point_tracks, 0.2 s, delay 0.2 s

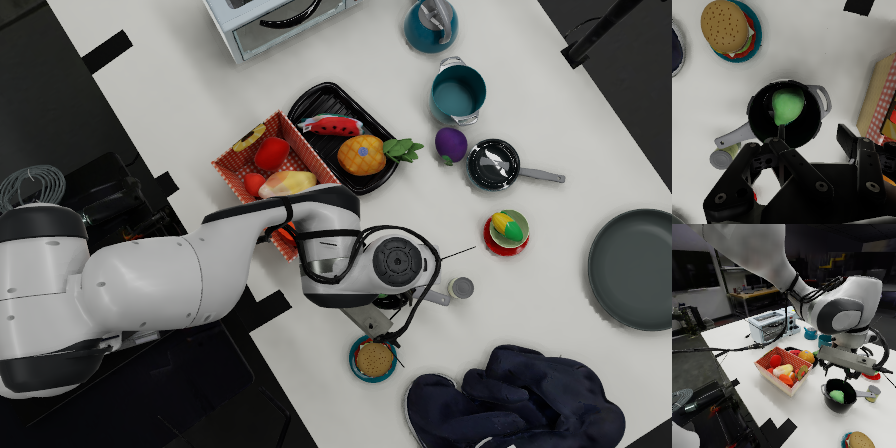R 78 88 1226, -2 11 99, -73 -68 6, 65. Camera 1375, 0 -11 -99
0: (383.0, 267.7, 1.107)
1: (393.6, 285.9, 1.223)
2: (360.6, 255.4, 1.229)

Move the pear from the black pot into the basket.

0: (391.2, 277.4, 1.115)
1: (403.3, 293.2, 1.231)
2: (369.1, 264.7, 1.237)
